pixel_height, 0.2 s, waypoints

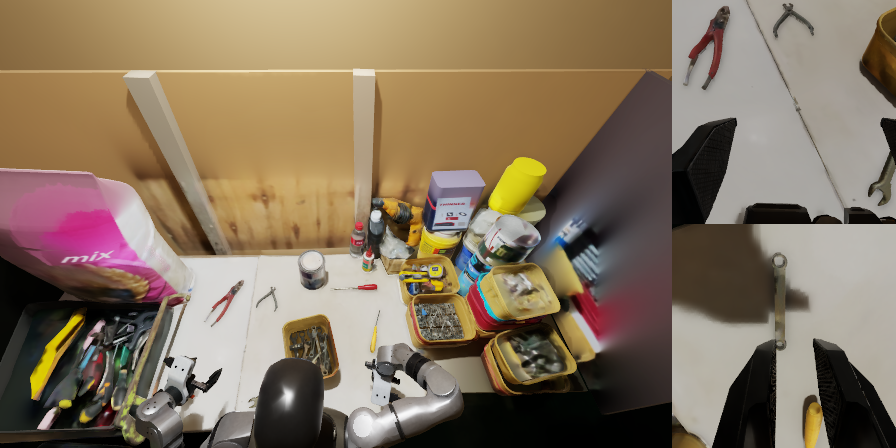R 155 975 205, -3 99 -10, -97 0 23, 19. L -345 864 221, 30 59 75, 94 -4 -34, 82. Camera 1051, 2 75 66, 100 -2 0

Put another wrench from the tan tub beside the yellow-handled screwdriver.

R373376099499501501506 L207365187
